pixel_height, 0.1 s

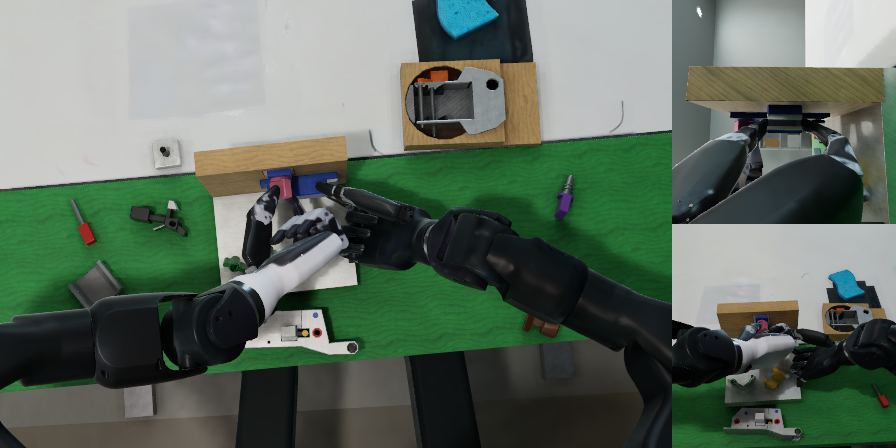R -13 1119 188, -91 -1 41, -1 100 1, 28, tips 6 94 173, 8 142 187, -6 94 121, -25 98 124, -43 98 120. L -61 1073 177, -22 26 94, 73 69 -1, 10, tips 4 121 161, 5 157 166, 14 113 108, 34 116 106, 51 119 104. Camera 1218, 0 99 13, 100 0 0

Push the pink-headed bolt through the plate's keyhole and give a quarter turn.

R326189096500500500472t500500500i500500500 L282186150500501522490t500499500i500500500
